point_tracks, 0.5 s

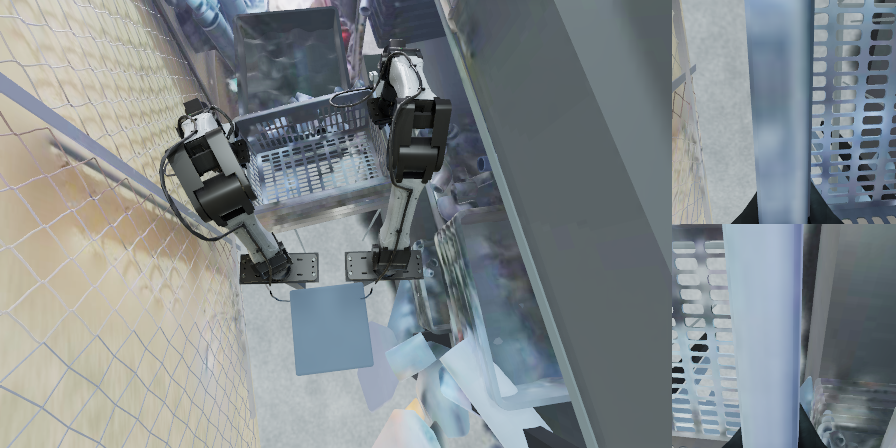R 134 -286 940, -5 27 96, 97 -20 11, 11. L -270 -165 930, 12 16 98, 96 -26 -8, 11. Camera 1027, 2 -24 -97
0: (391.2, 98.5, 0.824)
1: (377.3, 125.9, 0.938)
2: (387.5, 124.0, 0.941)
10: (222.1, 150.5, 0.813)
11: (246.7, 165.0, 0.929)
12: (236.6, 167.9, 0.932)

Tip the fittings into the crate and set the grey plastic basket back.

0: (393.1, 102.7, 0.820)
1: (382.6, 132.7, 0.931)
2: (389.3, 131.4, 0.933)
10: (223.9, 154.5, 0.817)
11: (247.9, 172.1, 0.931)
12: (241.4, 173.9, 0.933)
